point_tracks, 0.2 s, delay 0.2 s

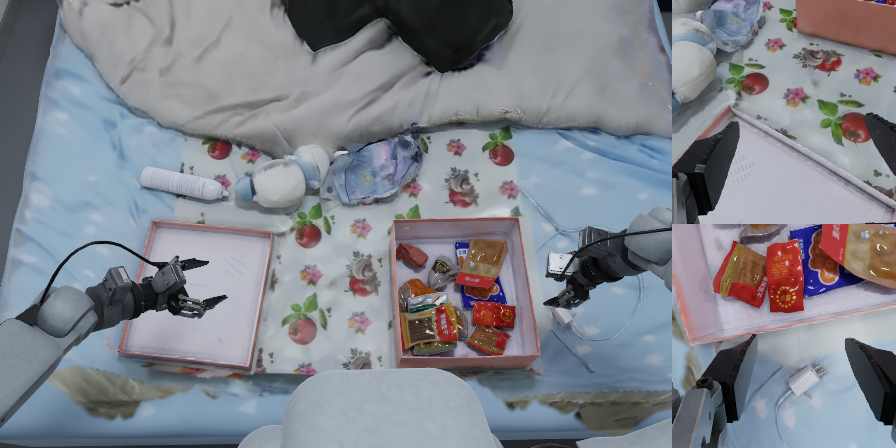R 424 131 1201, -24 35 91, 18 -90 40, 59. L -236 110 1179, 67 -11 73, 51 79 -34, 77. Camera 1365, -1 -40 -92
0: (585.1, 273.0, 1.092)
1: (547.6, 308.6, 1.185)
2: (549.1, 271.2, 1.217)
10: (161.5, 292.5, 1.091)
11: (226.7, 301.1, 1.162)
12: (205.0, 260.2, 1.195)

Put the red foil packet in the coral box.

0: (604.1, 275.6, 1.089)
1: (556.4, 305.4, 1.183)
2: (564.1, 269.5, 1.213)
10: (161.5, 292.5, 1.091)
11: (226.8, 301.3, 1.162)
12: (205.0, 260.1, 1.195)
